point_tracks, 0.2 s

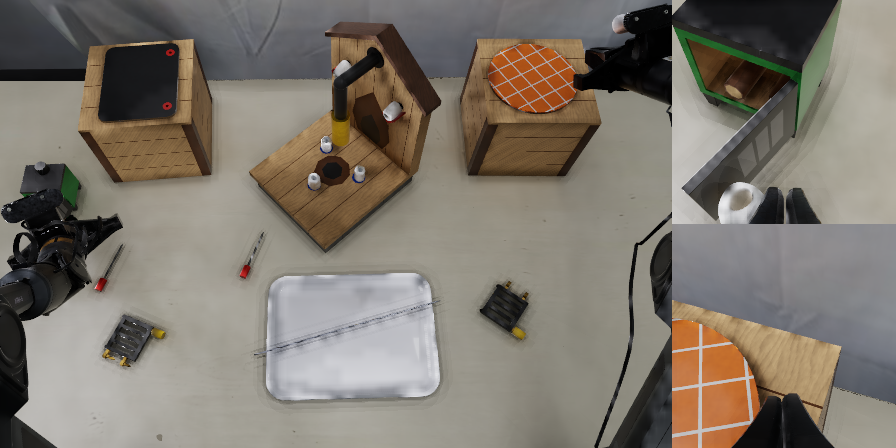R 397 -258 859, -30 -47 83, 94 -32 16, 0. L -426 4 898, -33 -30 90, 90 -39 20, 0. Camera 852, -1 -45 -89
0: (654.7, 75.9, 0.759)
1: (588.9, 58.2, 0.857)
2: (600.1, 54.7, 0.860)
10: (62.5, 252.2, 0.790)
11: (76.9, 224.1, 0.900)
12: (64.5, 229.0, 0.896)

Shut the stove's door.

0: (654.7, 76.1, 0.759)
1: (588.9, 58.5, 0.857)
2: (600.1, 54.9, 0.861)
10: (31.3, 261.2, 0.784)
11: (61.1, 230.1, 0.896)
12: (48.4, 233.0, 0.894)
